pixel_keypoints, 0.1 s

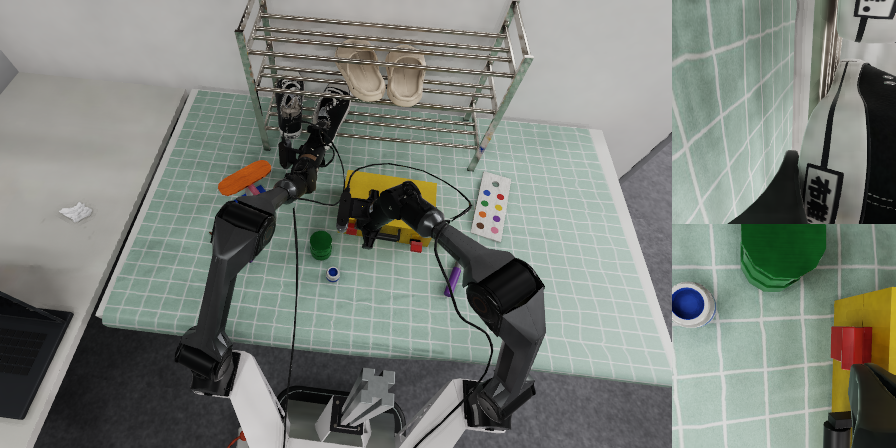R 58 5 933, -30 24 92, 14 -95 29, 0. L -44 -249 1078, 20 -66 72, 9 -72 -69, 74. Camera 910, 3 -50 -87

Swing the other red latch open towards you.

R540480499520503500521492500 L474404498486358511485382485
